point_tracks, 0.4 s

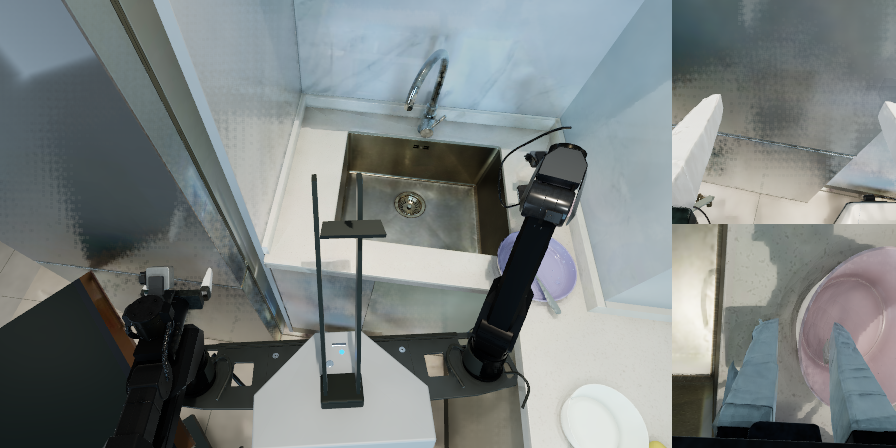R 552 -67 1032, 24 9 97, 97 -9 -24, 31. L -333 112 813, -7 -63 78, 100 -2 8, 101. Camera 904, 1 -50 -87
0: (547.0, 192.5, 0.916)
1: (523.9, 201.0, 1.038)
2: (543.9, 199.1, 1.026)
10: (169.5, 320.1, 0.720)
11: (212.7, 274.1, 0.817)
12: (156.0, 275.8, 0.808)

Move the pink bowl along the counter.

0: (546.3, 192.6, 0.917)
1: (529.6, 200.6, 1.035)
2: (537.4, 199.8, 1.030)
